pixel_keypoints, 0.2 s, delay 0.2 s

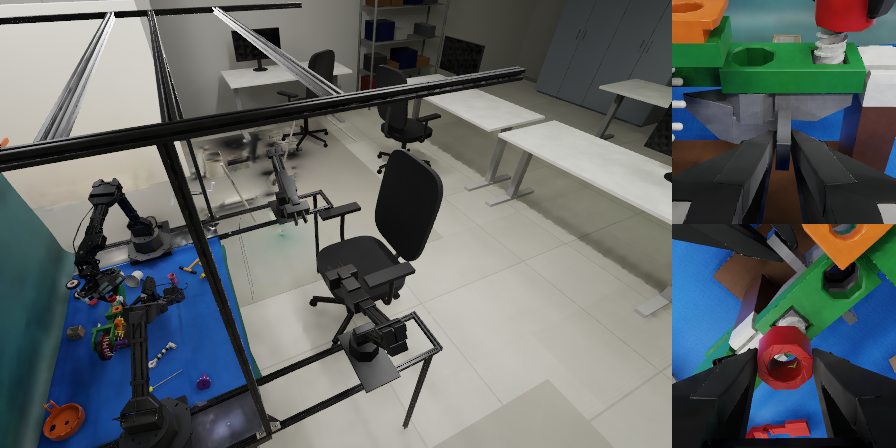R -880 286 1287, 1 77 64, -45 58 -68, 27. L -835 352 1319, -95 29 -15, -30 -60 74, 7. Camera 1182, 0 -77 -63

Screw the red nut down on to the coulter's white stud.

R262578498279607490274612504 L324616500294629497293633503
